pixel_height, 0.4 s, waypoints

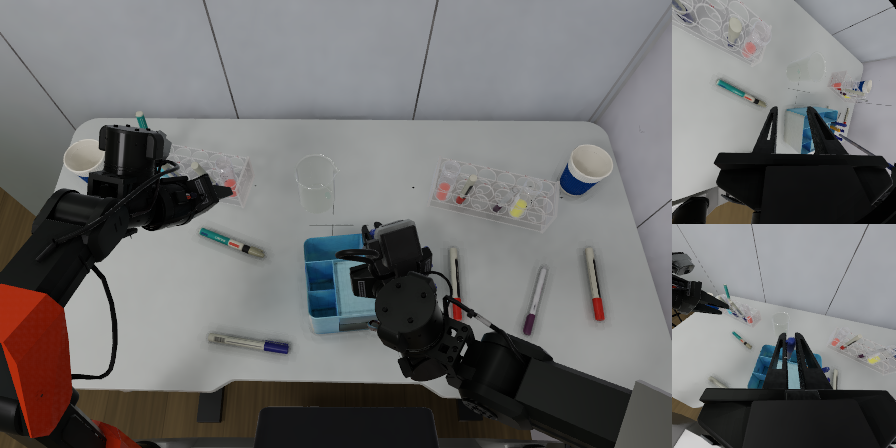R 43 571 275, -29 25 92, 95 -2 30, 10. L -191 657 377, 41 73 54, 83 -55 12, 38. Camera 853, -1 89 45, 100 1 0

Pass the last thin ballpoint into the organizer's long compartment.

R433245287473530520490 L200193169540506534499
